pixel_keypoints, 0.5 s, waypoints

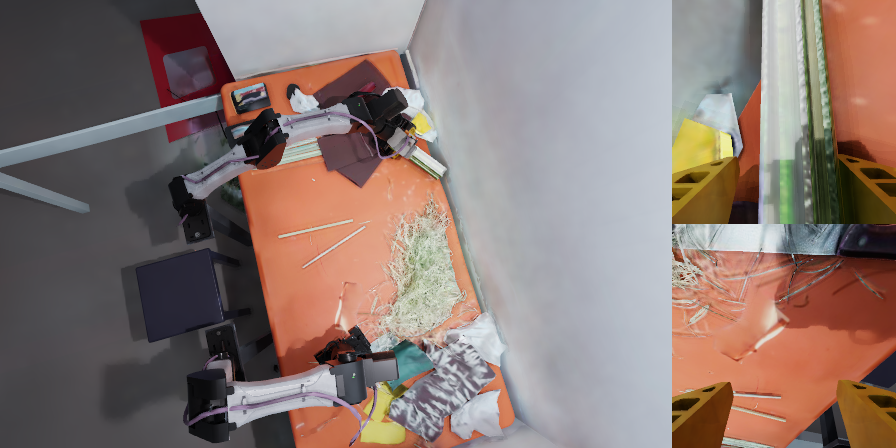R 12 294 903, -6 -1 100, -82 57 -4, 67. L 204 -245 1108, 65 22 72, -57 77 28, 61. Camera 1067, 0 -19 -98

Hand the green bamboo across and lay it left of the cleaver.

R509705500520661500490694500 L545359502557402505575365504
